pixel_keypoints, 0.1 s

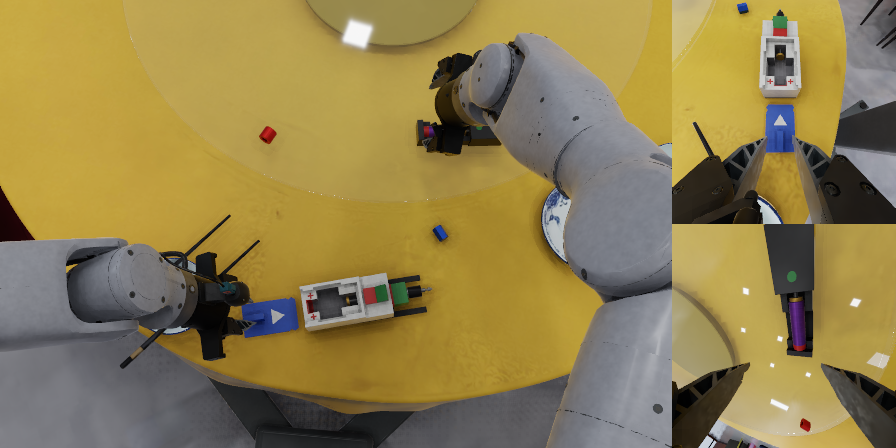R 146 -171 945, -28 -1 96, -13 99 -3, 82. L -131 130 882, 45 22 86, 15 93 -32, 29. Camera 940, 0 -31 -95

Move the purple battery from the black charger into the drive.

R634316503602292506600392504 L356620500412660499409606501
